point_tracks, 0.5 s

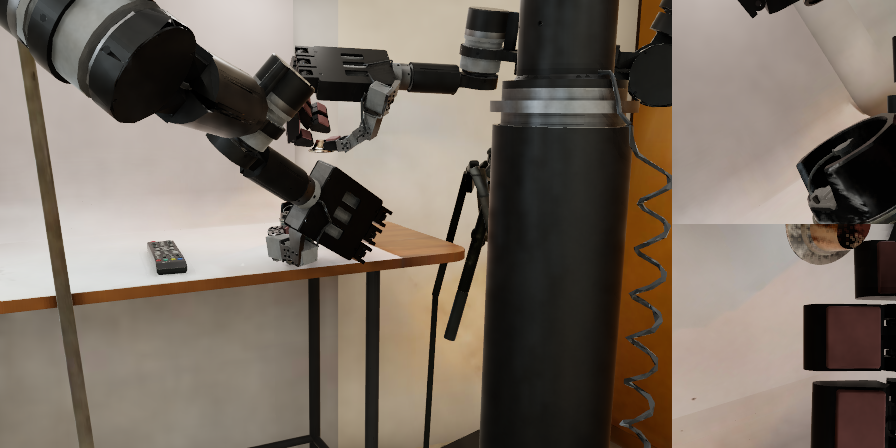R -37 -142 1189, -49 78 -38, -80 -24 54, 12, tips -21 93 160, -27 124 153, -40 121 108, -37 140 84. L -64 4 1138, -33 74 59, -51 38 -77, 58, tips -25 -97 159, -21 -161 173, -31 -178 145, -29 -195 116. Camera 267, 0 -98 -17
0: (348.3, 93.2, 1.235)
1: (322.1, 143.8, 1.180)
2: (307.3, 140.5, 1.198)
3: (-0.021, 0.093, 0.160)
4: (-0.027, 0.124, 0.153)
5: (-0.040, 0.121, 0.108)
6: (-0.037, 0.140, 0.084)
10: (320.5, 169.8, 1.068)
11: (284.0, 235.7, 1.108)
12: (309.9, 217.6, 1.168)
13: (-0.025, -0.097, 0.159)
14: (-0.021, -0.161, 0.173)
15: (-0.031, -0.178, 0.145)
16: (-0.029, -0.195, 0.116)

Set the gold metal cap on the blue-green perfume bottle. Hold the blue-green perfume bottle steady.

0: (332.2, 122.0, 1.196)
1: (306.6, 175.9, 1.138)
2: (291.5, 172.2, 1.154)
3: (-0.022, 0.093, 0.160)
5: (-0.040, 0.120, 0.108)
10: (320.4, 169.8, 1.068)
11: (284.1, 235.6, 1.109)
12: (309.8, 217.7, 1.168)
13: (-0.026, -0.096, 0.160)
15: (-0.030, -0.179, 0.146)
